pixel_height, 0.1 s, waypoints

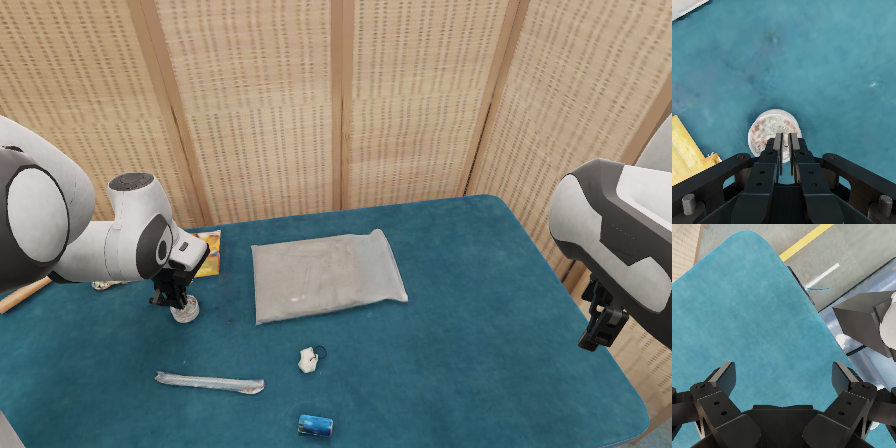R 371 533 352, 1 100 -3, -43 -2 -90, 85. L -332 768 552, -1 100 0, -26 0 -97, 7. Camera 832, 1 70 72, 100 -1 0

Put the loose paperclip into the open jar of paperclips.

R588320299500499500500 L181299055500503500494
